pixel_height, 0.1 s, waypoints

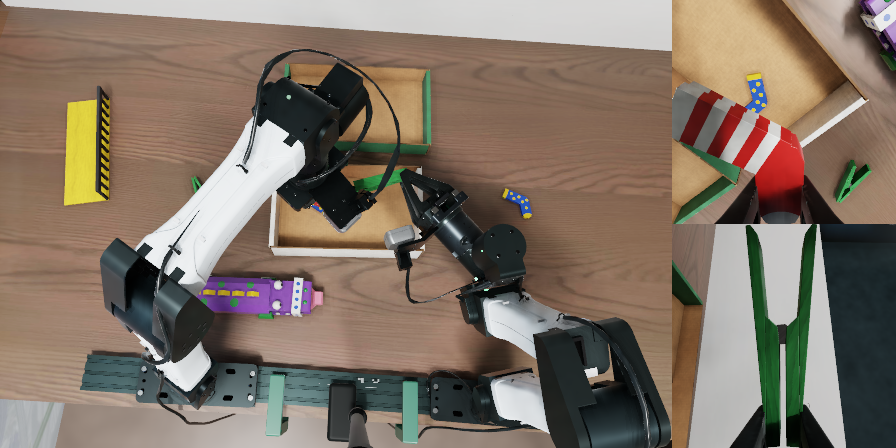R 119 718 310, -65 -5 76, 1 -100 -5, 15. L -34 714 289, -1 100 6, -70 4 -71, 18. Camera 925, 1 95 31, 100 -1 0

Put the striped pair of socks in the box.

R407182202499501500485 L310190212500500499482
